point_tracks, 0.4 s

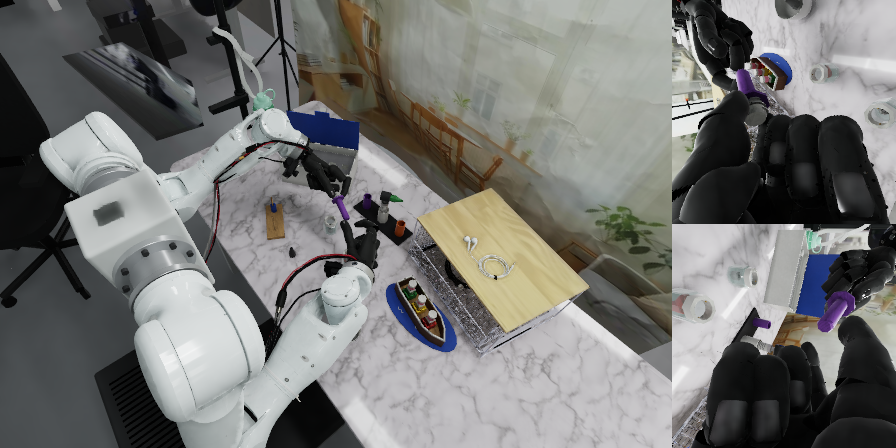R 37 6 926, -38 -85 37, -71 0 -71, 32, tips -2 -122 194, 17 -154 191, 11 -119 114, 15 -111 103, 21 -115 96. L 1 -74 966, 38 85 -38, 53 14 84, 22, tips -25 139 200, -19 161 199, -11 118 119, -7 114 105, 2 117 92. Camera 964, 0 -60 -80
0: (370.0, 268.2, 0.881)
1: (357.4, 226.2, 0.945)
2: (343.6, 226.3, 0.908)
3: (-0.002, -0.122, 0.194)
4: (0.017, -0.154, 0.191)
5: (0.011, -0.119, 0.114)
6: (0.015, -0.111, 0.103)
7: (0.021, -0.115, 0.096)
10: (320.2, 161.2, 1.011)
11: (340.6, 197.9, 0.983)
12: (332.2, 194.7, 0.948)
13: (-0.025, 0.139, 0.200)
14: (-0.019, 0.161, 0.199)
15: (-0.011, 0.118, 0.119)
16: (-0.007, 0.114, 0.105)
17: (0.002, 0.117, 0.092)

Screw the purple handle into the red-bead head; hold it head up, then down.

0: (365.9, 261.5, 0.895)
1: (354.2, 219.8, 0.956)
2: (340.5, 219.9, 0.919)
10: (320.2, 160.9, 1.010)
11: (338.5, 196.9, 0.974)
12: (334.5, 195.4, 0.957)
